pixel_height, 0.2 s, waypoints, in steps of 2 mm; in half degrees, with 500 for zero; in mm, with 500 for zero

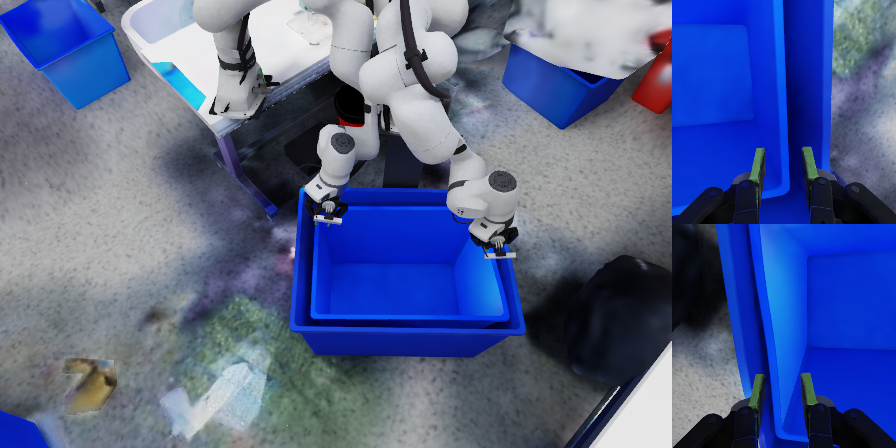R 457 1244 662, 19 98 -2, -98 19 3, 30. L -78 1243 765, -21 97 -13, -98 -21 3, 31. Camera 1802, -2 86 52, 100 3 0

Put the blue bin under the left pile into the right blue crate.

R492247279500500500501 L322222278500500500501
